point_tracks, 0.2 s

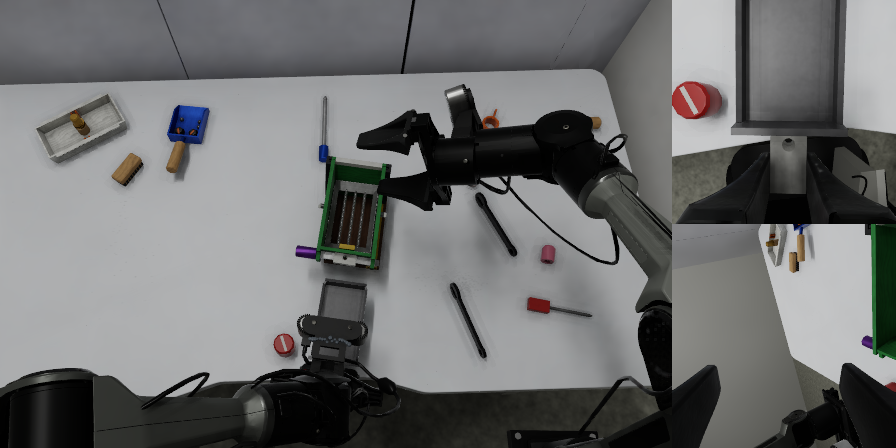R 54 -76 691, -91 -1 42, 33 59 74, 81. L -8 223 770, 6 16 99, 99 12 -8, 24. Camera 853, -1 -40 -92
0: (474.5, 160.2, 0.641)
1: (367.2, 136.0, 0.654)
2: (389.2, 189.3, 0.729)
10: (323.5, 394.0, 0.652)
11: (346.0, 383.7, 0.768)
12: (315.3, 379.2, 0.772)

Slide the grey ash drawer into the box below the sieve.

0: (474.4, 160.3, 0.641)
1: (367.2, 135.9, 0.654)
2: (389.2, 189.4, 0.729)
10: (323.3, 386.5, 0.677)
11: (335.6, 375.8, 0.795)
12: (322.1, 373.9, 0.796)
